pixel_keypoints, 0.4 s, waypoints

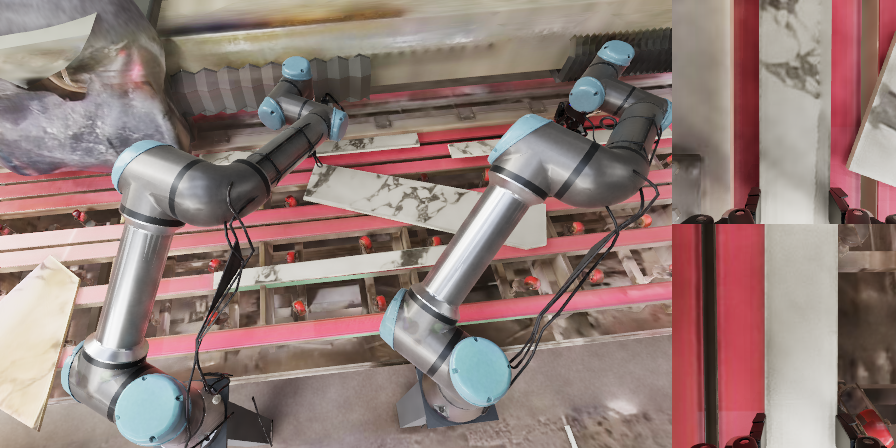R 703 -268 1233, 3 51 86, 10 86 -51, 51. L -91 -244 1269, 3 51 86, 10 86 -51, 50. Camera 1002, -2 -50 -86

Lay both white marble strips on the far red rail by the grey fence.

R714313551696350538699360555 L469348500473393508471383492
